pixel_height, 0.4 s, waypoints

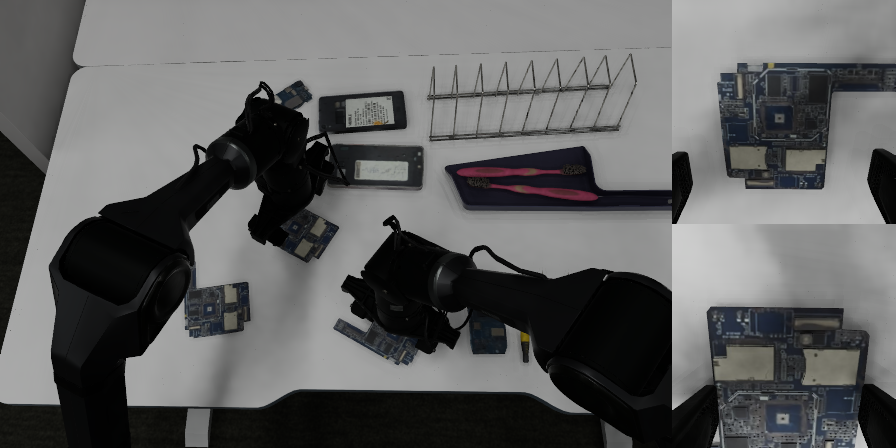R 21 845 230, 2 100 -1, 86 -2 -51, 74. L -124 801 389, -3 100 0, 53 2 85, 94. Camera 858, -7 91 42, 100 8 0

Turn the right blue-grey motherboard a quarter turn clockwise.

R399325015500500501520 L296214057500500500499
